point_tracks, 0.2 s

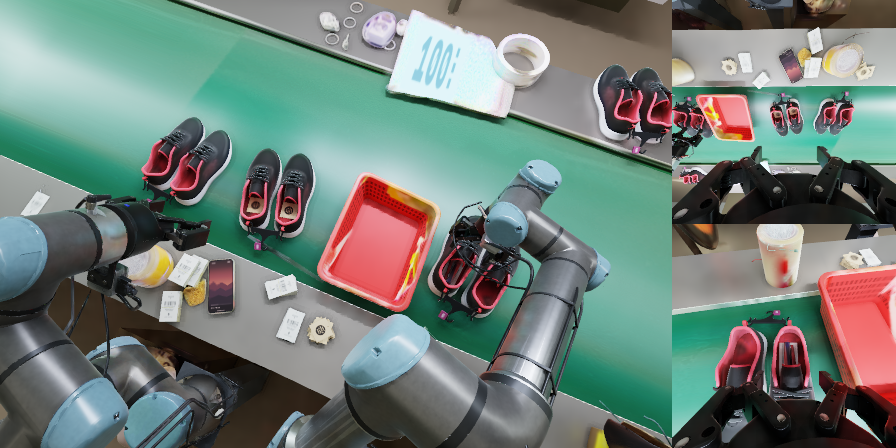R 349 80 965, -19 57 80, -85 -51 16, 88. L -262 -15 633, 20 -17 96, -92 -37 13, 88. Camera 1025, 0 -31 -95
0: (491.4, 229.1, 0.869)
1: (485.9, 264.7, 0.957)
2: (449.3, 243.7, 0.974)
10: (134.9, 227.7, 0.517)
11: (159.2, 204.1, 0.640)
12: (212.6, 227.0, 0.626)

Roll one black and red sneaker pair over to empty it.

0: (486.4, 231.0, 0.899)
1: (481.6, 265.4, 0.987)
2: (446.1, 245.0, 1.004)
